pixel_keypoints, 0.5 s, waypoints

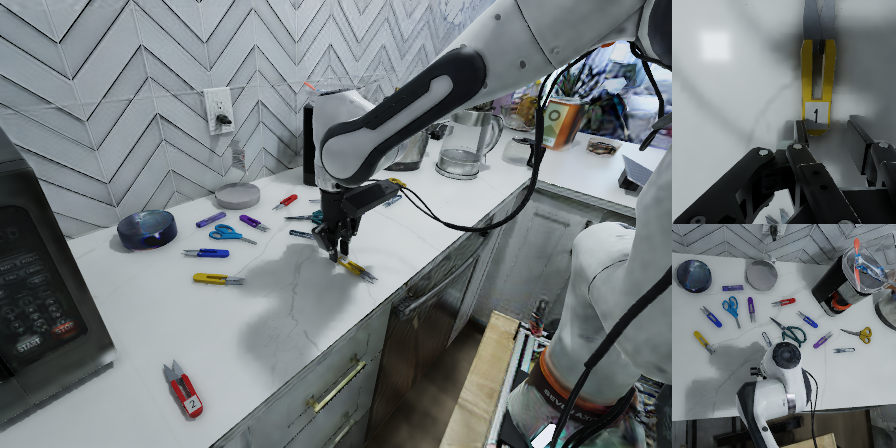R 7 68 742, 3 88 47, -69 36 -63, 34. Camera 478, 5 -84 -53

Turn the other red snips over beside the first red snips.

R503455483512521489493536485
